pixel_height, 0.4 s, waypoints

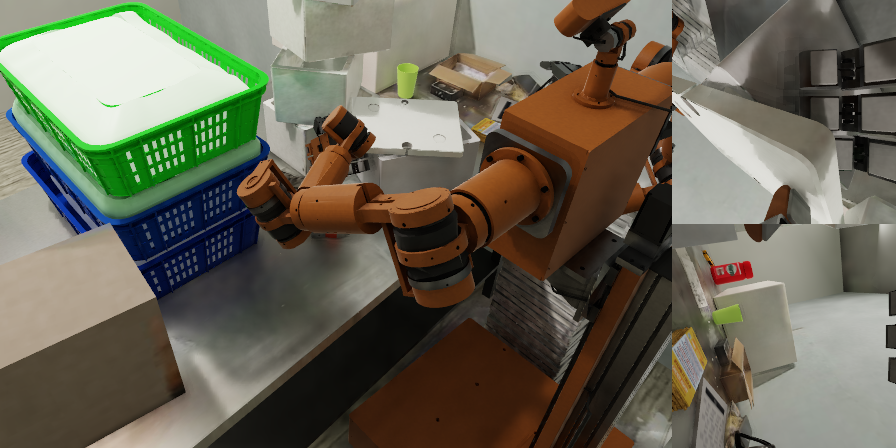R 557 829 1410, -62 35 71, -63 32 -71, 114, tips -129 -30 147, -227 -163 111, -204 -195 108, -176 -221 95. L 72 855 1323, 91 -9 42, 5 99 10, 21, tips -135 64 124, -133 104 119, -95 117 117, -68 137 107. Camera 1049, 0 67 75, 100 0 0

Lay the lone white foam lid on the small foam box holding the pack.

R533111220i500500500m500500500r501500501 L360138184500500498533t501494505i483518510m470531508r469535510
